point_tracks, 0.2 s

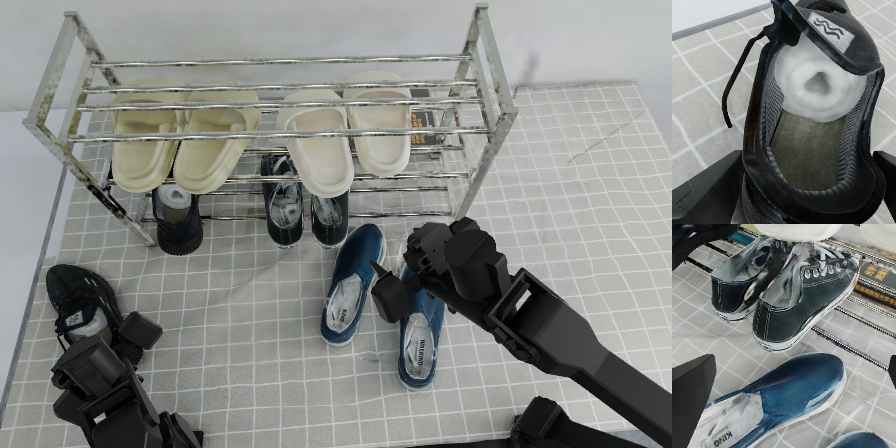R 95 40 686, -53 -35 78, 79 -55 29, 86. L -409 222 784, -59 -19 79, 58 -77 25, 61. Camera 864, 0 -47 -88
0: (455.3, 285.1, 0.593)
1: (371.7, 269.6, 0.671)
2: (423.1, 230.8, 0.701)
10: (117.1, 381.9, 0.690)
11: (119.4, 331.0, 0.795)
12: (86.7, 369.9, 0.774)

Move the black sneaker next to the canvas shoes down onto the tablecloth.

0: (455.3, 285.2, 0.593)
1: (371.7, 269.7, 0.671)
2: (423.1, 230.9, 0.702)
10: (117.2, 382.1, 0.690)
11: (111.8, 340.8, 0.790)
12: (95.3, 360.3, 0.780)
